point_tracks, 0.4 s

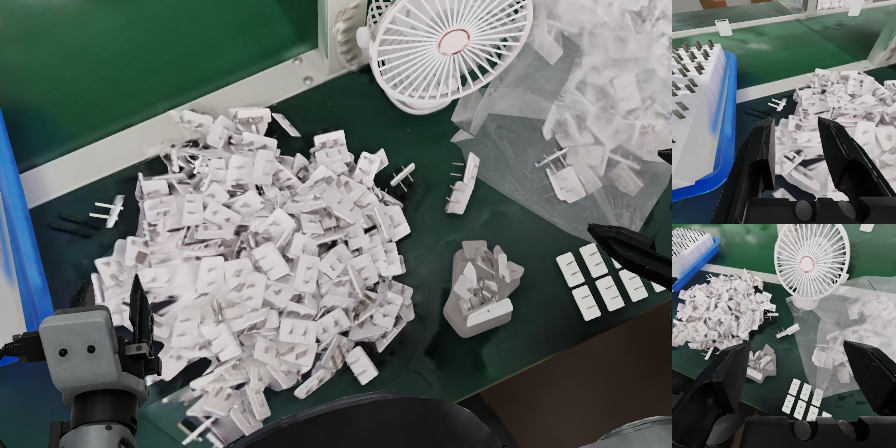R 226 -21 555, -61 -38 69, 71 -66 26, 80. L -193 56 642, -13 -80 59, 99 -12 5, 36. Camera 737, 0 -25 -97
0: (807.2, 263.0, 0.472)
1: (597.2, 239.8, 0.542)
2: (677.8, 152.8, 0.568)
10: (104.2, 421.6, 0.571)
11: (145.1, 285.2, 0.644)
12: (79.6, 293.2, 0.641)

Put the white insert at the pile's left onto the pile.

10: (58.8, 347.5, 0.583)
11: (128.4, 256.7, 0.681)
12: (77.6, 253.4, 0.681)
